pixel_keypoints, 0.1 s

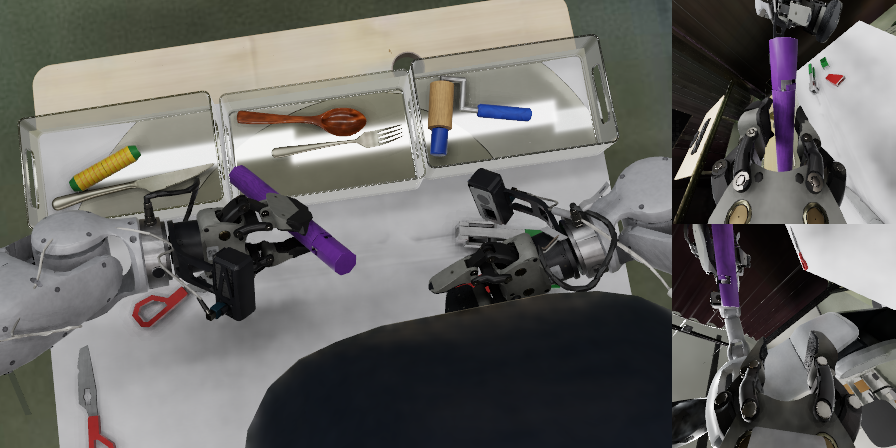R 120 84 897, -91 38 17, 38 58 72, 54. L -38 8 906, 96 -15 22, 1 85 53, 29. Camera 1117, 0 -16 -99

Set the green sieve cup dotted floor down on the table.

R718545500606584512629631510 L350513482455498490455474508
